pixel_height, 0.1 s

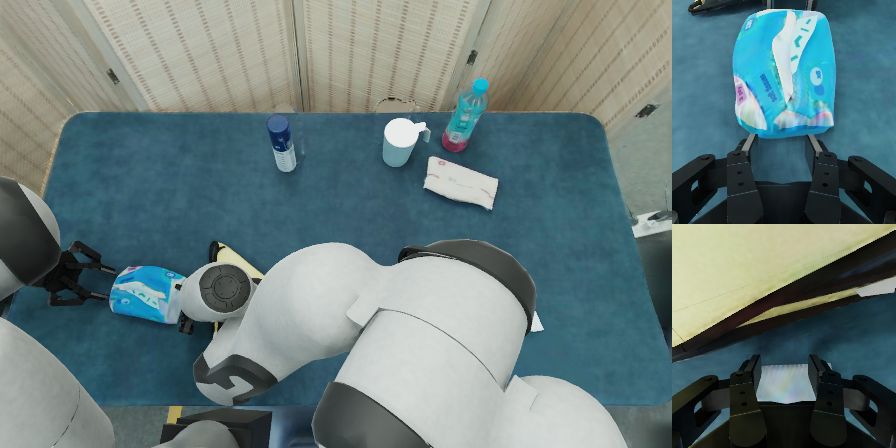R -300 856 159, -45 89 11, -24 -1 -97, 42. L -495 858 198, 59 80 -9, -15 0 -99, 43. Camera 886, 0 93 36, 100 0 0

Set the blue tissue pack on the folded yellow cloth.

R190300025501500500501 L104284023500500501500
